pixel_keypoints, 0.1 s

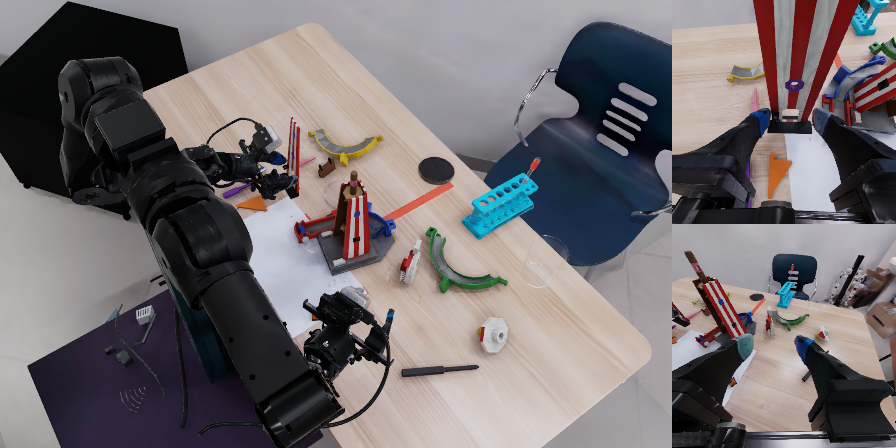R 65 127 999, 59 -47 66, 79 50 -35, 52. L -97 -112 1290, 75 -1 66, 45 74 -50, 52. Camera 1094, 1 -57 -82

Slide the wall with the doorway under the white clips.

R496683500523600499557634501 L413435480465448488459433473
